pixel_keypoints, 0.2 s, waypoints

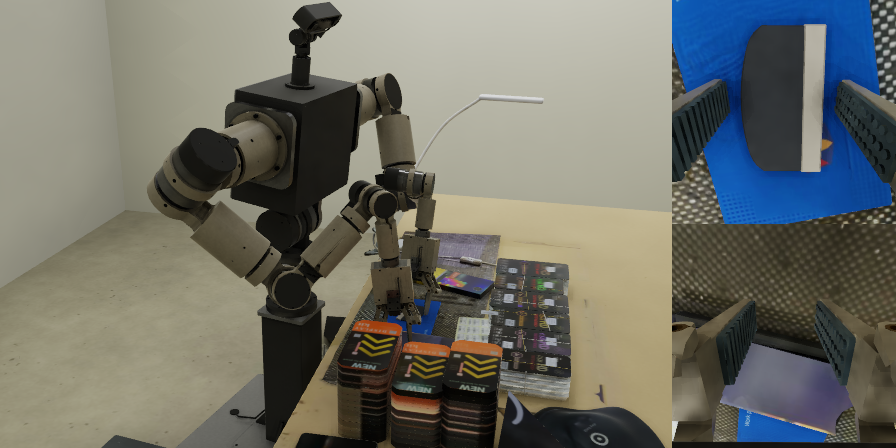R 136 252 1656, 13 93 33, -99 9 13, 37. L 188 210 1912, -12 99 10, -89 -15 42, 63. Base. Camera 871, 0 -94 -34

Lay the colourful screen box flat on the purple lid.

R557598504579671504550675504 L582550498559616499593627498 B500500500
